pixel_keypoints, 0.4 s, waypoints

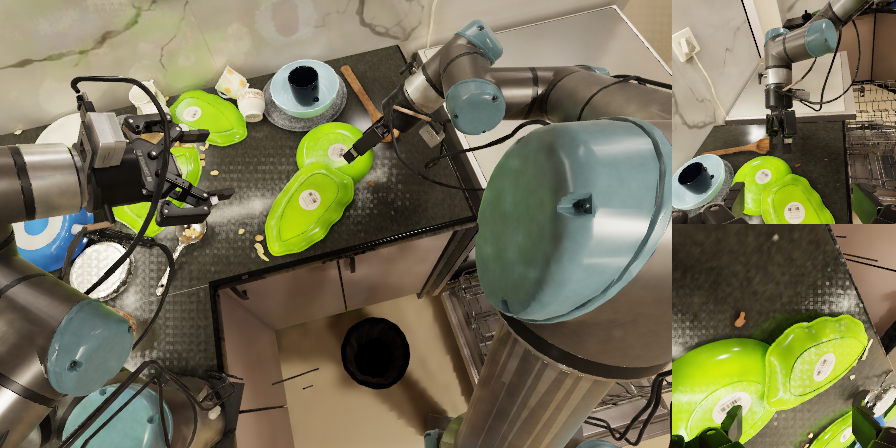R 38 -151 795, -64 45 63, -41 49 -77, 88. L -161 -83 525, 69 -19 69, 42 89 -18, 88. Camera 771, -6 -41 -91

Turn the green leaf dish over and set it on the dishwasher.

R565394565525440530502416522
